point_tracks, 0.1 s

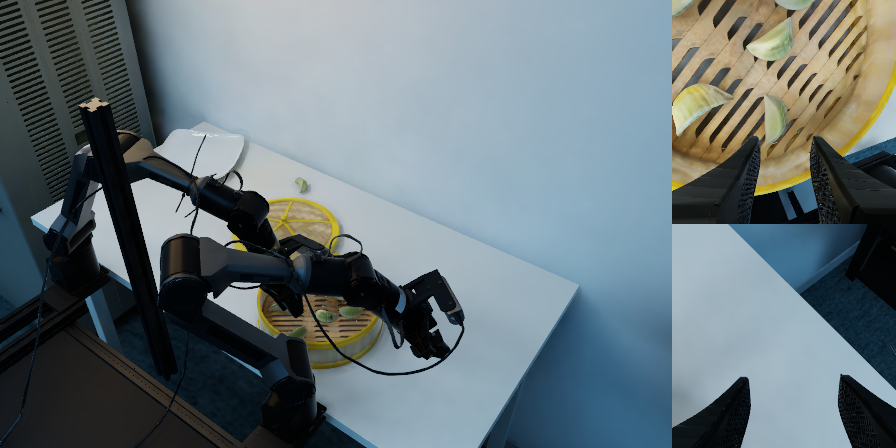R 170 192 1049, 62 50 60, 23 61 -76, 57. L -86 158 1185, 30 79 53, 62 26 -74, 33. Camera 978, 0 -77 -63
0: (396.0, 307.0, 0.977)
1: (428.1, 320.4, 1.078)
2: (444.1, 354.2, 1.020)
10: (269.2, 258.5, 1.122)
11: (299.4, 311.1, 1.165)
12: (283.8, 301.2, 1.205)

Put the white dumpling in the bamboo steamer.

0: (396.0, 307.0, 0.977)
1: (428.1, 320.3, 1.078)
2: (444.1, 354.3, 1.020)
10: (267.7, 256.4, 1.120)
11: (299.0, 309.4, 1.162)
12: (283.4, 299.7, 1.203)
